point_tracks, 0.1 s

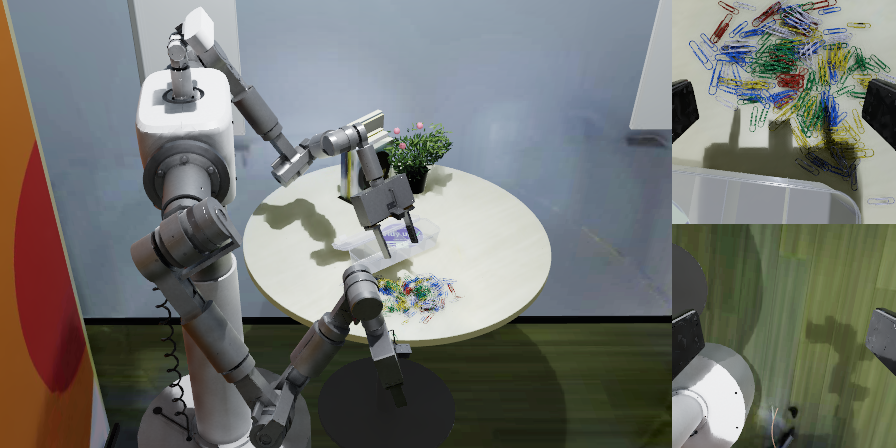R 128 346 1642, 28 77 58, 15 56 -81, 94. L 169 58 2002, 35 92 16, -74 38 -55, 94. Camera 1297, 0 -83 -56
0: (382.0, 346.7, 1.573)
1: (389.8, 365.3, 1.689)
2: (401.2, 404.0, 1.596)
10: (384.8, 203.8, 1.982)
11: (384.9, 254.7, 1.970)
12: (415.1, 237.7, 2.033)

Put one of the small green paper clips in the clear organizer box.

0: (380.8, 347.2, 1.573)
1: (388.7, 365.7, 1.689)
2: (400.1, 404.4, 1.596)
10: (385.9, 204.0, 1.984)
11: (386.1, 254.9, 1.973)
12: (416.2, 237.7, 2.036)
